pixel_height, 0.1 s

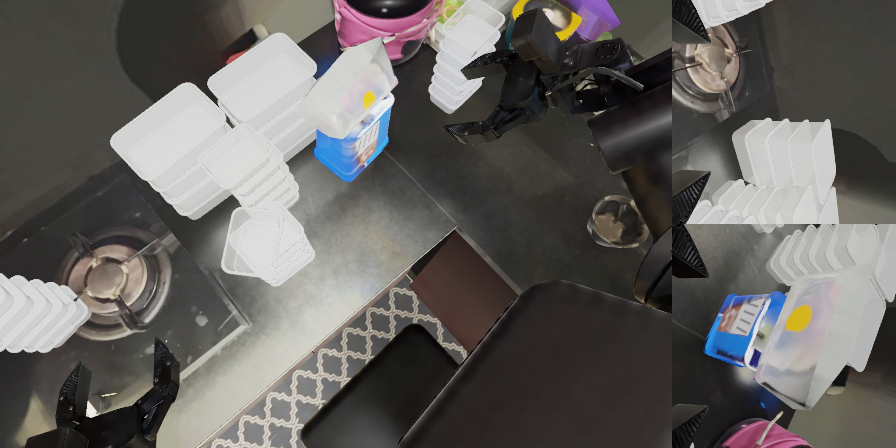R 192 631 432, -66 69 30, 33 -9 94, 103. L -309 653 37, -26 44 86, 95 -3 30, 103. Camera 891, 0 95 32, 100 0 0

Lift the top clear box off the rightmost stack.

R454098262502495494500 L144353223499503499500
